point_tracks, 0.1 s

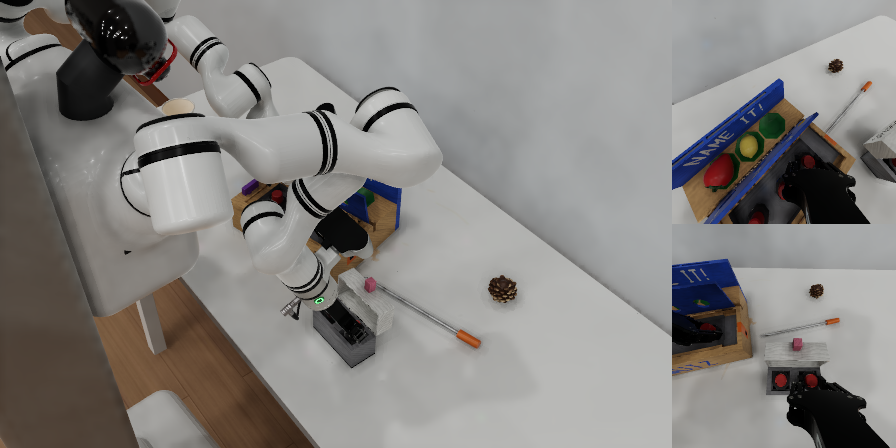R 25 168 1213, 35 48 81, 59 55 -58, 32. L -21 4 1374, 37 64 68, 9 70 -71, 32. Camera 1032, 0 -72 -70
0: (325.1, 298.1, 1.116)
1: (342.2, 317.8, 1.228)
2: (361.7, 338.2, 1.198)
10: (298.1, 181.6, 1.293)
11: (325.7, 236.1, 1.355)
12: (323.5, 216.2, 1.392)

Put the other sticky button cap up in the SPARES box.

0: (325.2, 298.1, 1.116)
1: (339.7, 315.3, 1.232)
2: (364.1, 340.9, 1.194)
10: (298.1, 181.6, 1.293)
11: (325.9, 238.7, 1.351)
12: (323.3, 214.1, 1.396)
